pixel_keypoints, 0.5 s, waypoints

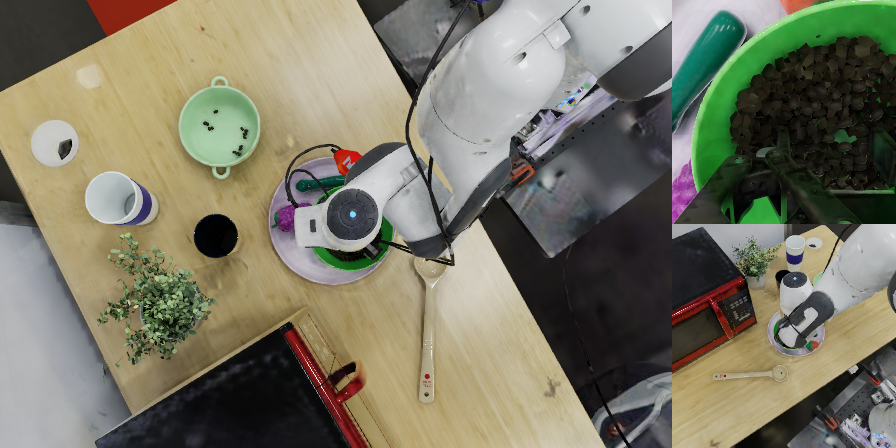R 21 14 1146, 0 8 100, 74 67 -5, 60. Camera 1169, 0 -8 -100

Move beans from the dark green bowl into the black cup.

R513502495500495495523525496
